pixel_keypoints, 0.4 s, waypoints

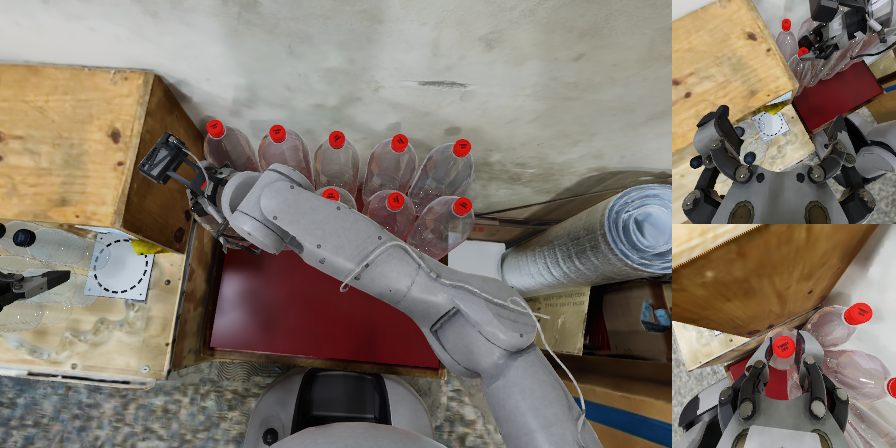R -240 -69 690, -66 -20 72, 51 -83 24, 31. L -398 27 520, 42 -45 79, 84 52 -15, 121. Camera 974, 0 -27 -96

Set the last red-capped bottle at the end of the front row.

R399455510361453513373427507 L113611500
